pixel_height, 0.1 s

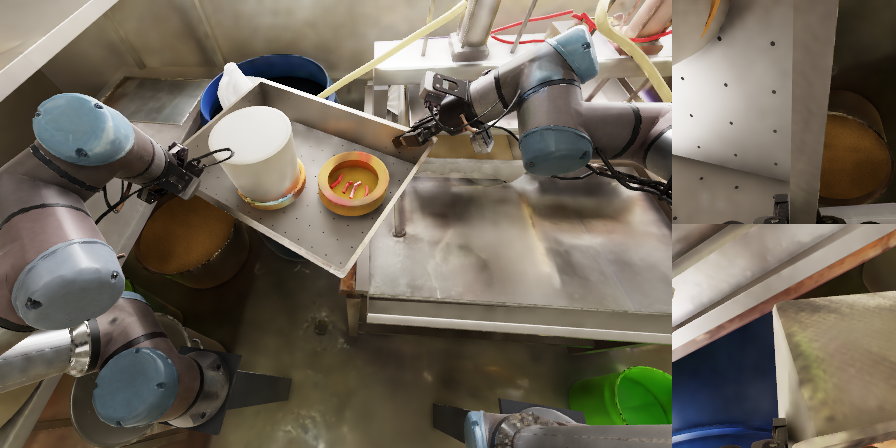R 111 439 477, -68 68 27, -53 -20 -82, 13. L -384 439 393, -29 83 48, -52 29 -81, 13. Camera 703, -6 86 51, 100 7 0

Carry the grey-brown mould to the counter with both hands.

R350149239500494500488 L135195239500494500487
